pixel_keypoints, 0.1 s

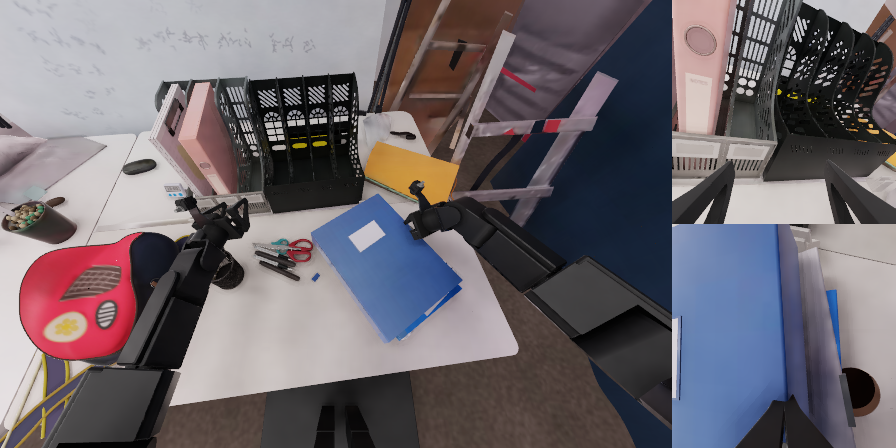R 193 11 646, -48 22 85, 81 -27 53, 0. L -261 -49 578, 14 -75 64, 93 -12 -35, 67. Base. Camera 673, 1 -50 -87

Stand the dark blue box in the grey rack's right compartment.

R598497497560514495564511496 L376533484416472481389481496 B500500500
